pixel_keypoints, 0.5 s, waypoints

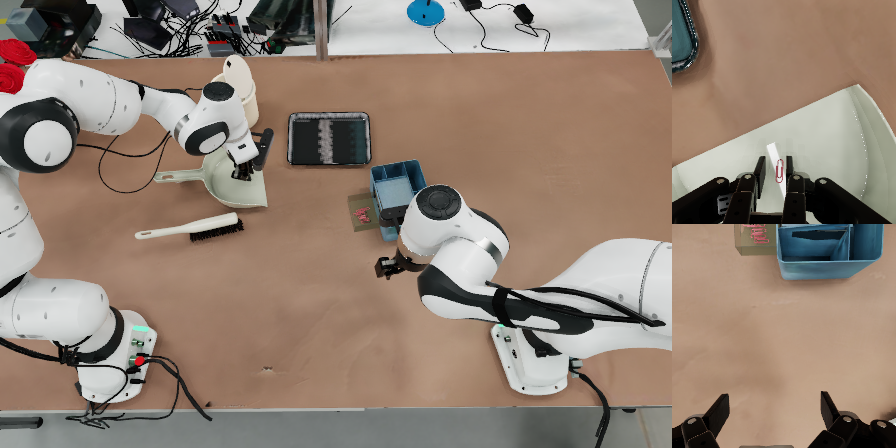R 163 113 997, 1 41 91, 98 -19 8, 88. L -264 -150 1288, 0 44 90, -24 87 -42, 24. Camera 1141, 0 -41 -91

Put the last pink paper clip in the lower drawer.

R577546500545579500592564500 L401396506407438507411421506
